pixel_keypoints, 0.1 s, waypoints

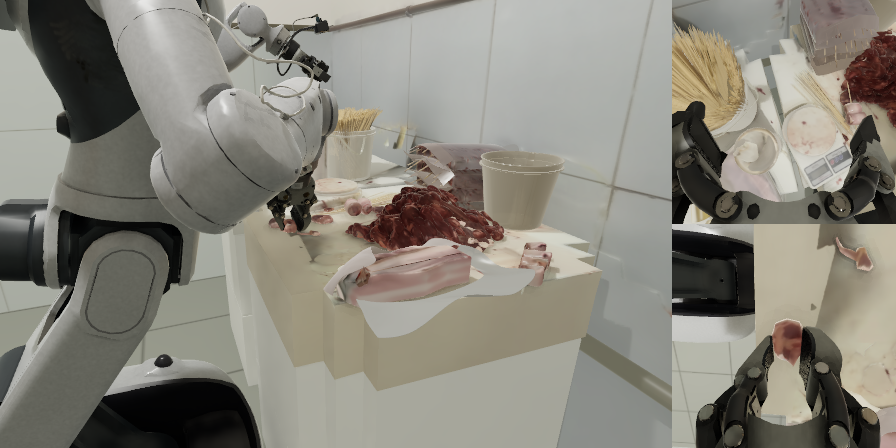R -94 1 840, -17 73 66, 90 -15 41, 25. L -22 -409 1194, 81 51 29, 11 36 -93, 121. Camera 355, 0 -94 -34

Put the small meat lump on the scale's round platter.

R464417557453486562463485548
